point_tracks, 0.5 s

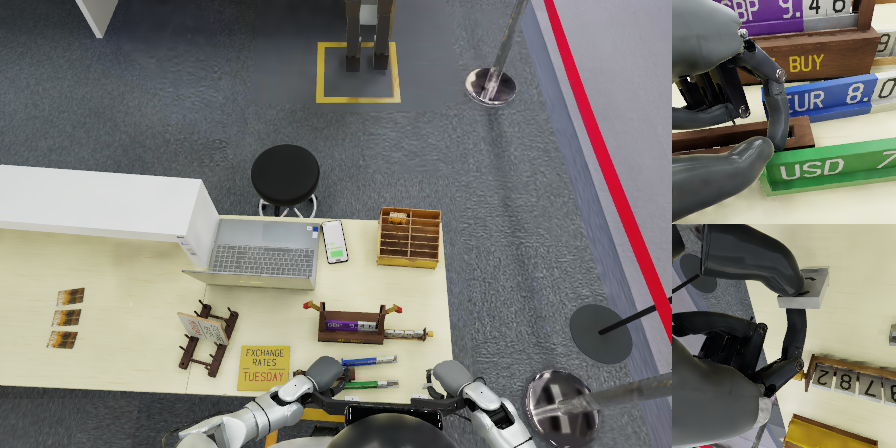R 261 456 1238, -34 45 82, -4 -88 47, 6, tips 64 101 103, 63 113 139, 46 91 76, 21 106 83, 1 113 79. L 27 465 1272, 45 51 73, -39 85 -35, 0, tips 58 -117 75, 55 -127 120, 32 -104 59, 13 -114 66, -8 -116 61. Camera 1385, 0 -47 -88
0: (452.4, 378.7, 1.139)
1: (429.2, 390.5, 1.232)
2: (427.9, 380.7, 1.244)
3: (0.064, 0.101, 0.103)
4: (0.063, 0.113, 0.139)
5: (0.046, 0.091, 0.076)
6: (0.021, 0.106, 0.083)
7: (0.001, 0.113, 0.079)
10: (326.1, 373.5, 1.184)
11: (344.1, 387.7, 1.268)
12: (346.8, 380.9, 1.275)
13: (0.058, -0.117, 0.075)
14: (0.055, -0.127, 0.120)
15: (0.032, -0.104, 0.059)
16: (0.013, -0.114, 0.066)
17: (-0.008, -0.116, 0.061)

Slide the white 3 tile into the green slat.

0: (437.2, 376.1, 1.165)
1: (415.2, 386.8, 1.259)
2: (414.3, 379.5, 1.268)
10: (325.9, 373.8, 1.185)
11: (343.7, 388.1, 1.269)
12: (346.4, 381.3, 1.277)
